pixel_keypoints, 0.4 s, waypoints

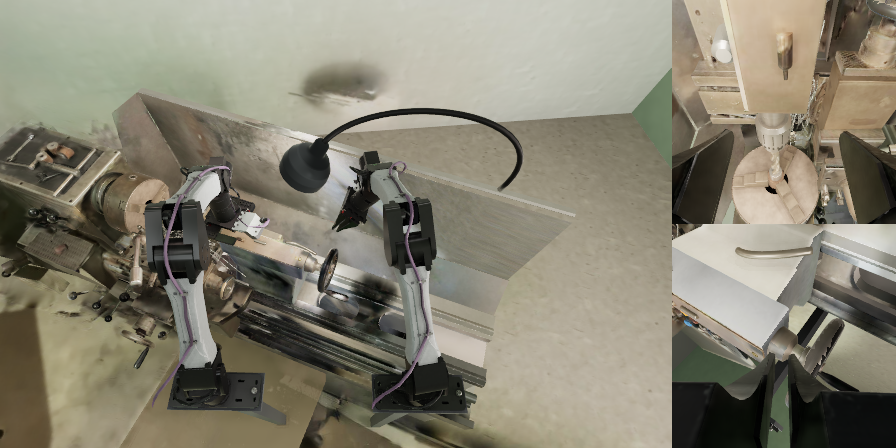R 5 5 1099, -55 42 72, 79 53 29, 11. L -331 10 1083, 0 53 85, -33 80 -50, 86. Camera 925, 0 -51 -86

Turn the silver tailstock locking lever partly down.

R524476485496502485503509483 L372467451374530453394479459
